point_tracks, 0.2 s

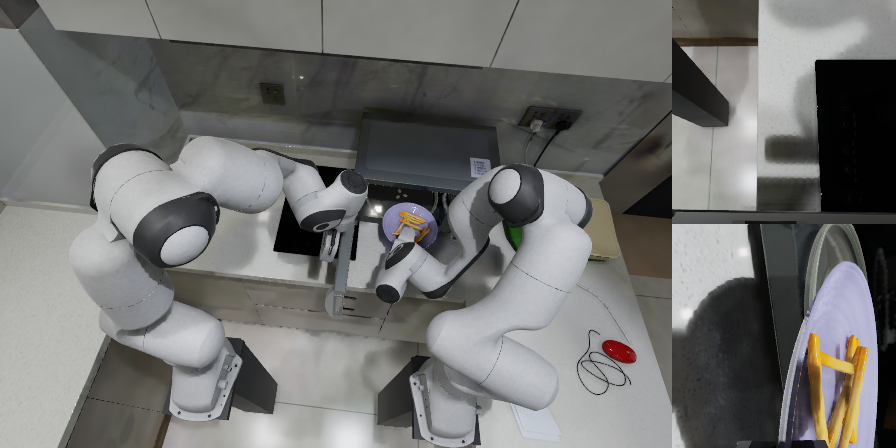R 227 82 1254, 30 -40 87, 21 -86 -47, 4. L -26 37 1076, -24 47 85, 14 -85 51, 0. Camera 1225, 2 -52 -86
0: (396.9, 265.2, 1.150)
1: (401.4, 250.8, 1.259)
2: (403.5, 244.9, 1.248)
10: (337.1, 216.4, 0.974)
11: (327.8, 233.5, 1.081)
12: (326.8, 239.4, 1.071)

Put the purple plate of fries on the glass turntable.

0: (394.5, 255.8, 1.167)
1: (398.6, 241.7, 1.277)
2: (400.2, 236.8, 1.267)
10: (337.1, 216.5, 0.974)
11: (327.8, 233.5, 1.081)
12: (326.8, 239.4, 1.071)
